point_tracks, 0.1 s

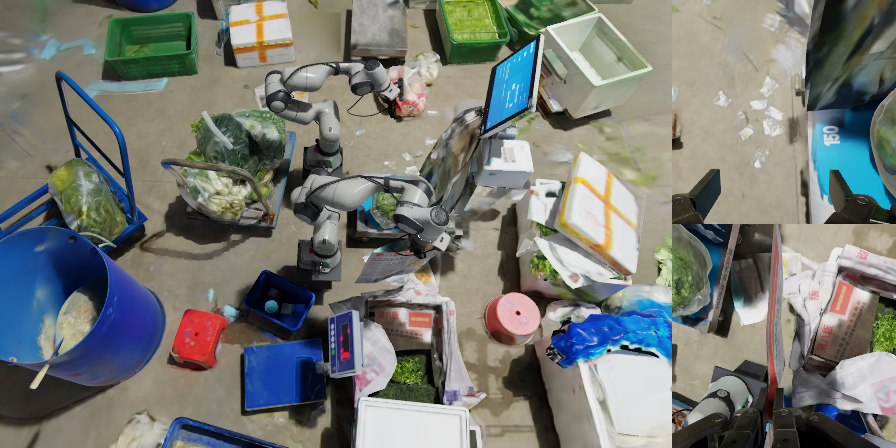R 302 99 1738, -9 37 93, 28 90 -33, 9. L 311 -579 2270, 43 40 81, -4 90 -43, 88. Camera 2413, 1 -45 -89
0: (420.3, 238.9, 1.627)
1: (411.1, 245.7, 1.743)
2: (413.5, 252.3, 1.733)
10: (388.6, 97.1, 2.173)
11: (396.5, 120.3, 2.247)
12: (396.1, 103.7, 2.294)

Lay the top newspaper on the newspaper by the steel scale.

0: (417.6, 228.4, 1.639)
1: (408.7, 235.4, 1.755)
2: (410.9, 239.9, 1.749)
